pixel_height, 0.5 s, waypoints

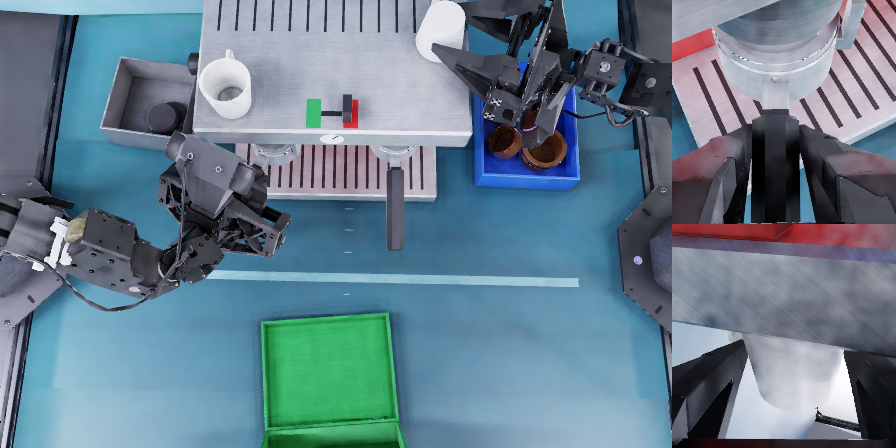R 117 565 371, -93 3 36, -36 -4 -93, 46. L -110 702 258, 36 60 72, 89 1 -45, 20. Camera 801, -1 96 27, 100 1 0

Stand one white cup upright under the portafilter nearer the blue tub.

R489031259494501501454 L252176101504500498480
